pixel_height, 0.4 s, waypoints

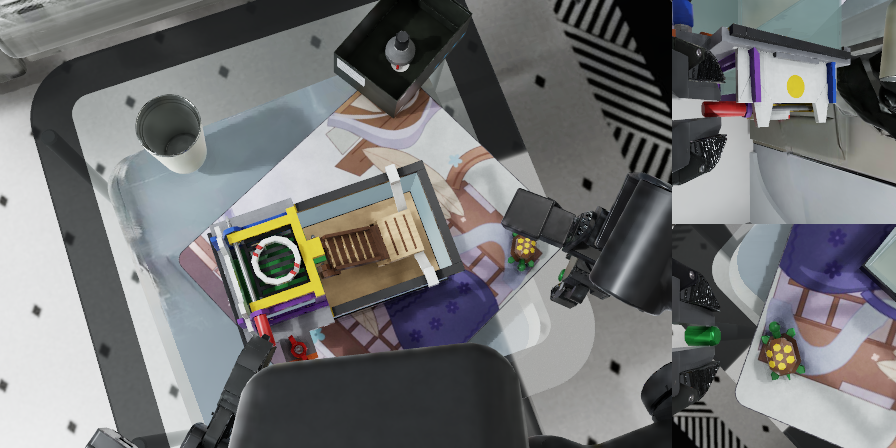R 316 1127 172, 1 100 1, 44 -1 90, 18. L -87 998 68, 45 0 90, -1 -100 1, 15. Camera 1174, 0 98 21, 100 0 0

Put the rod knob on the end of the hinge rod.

R568276052500500500482 L263347176500500500485
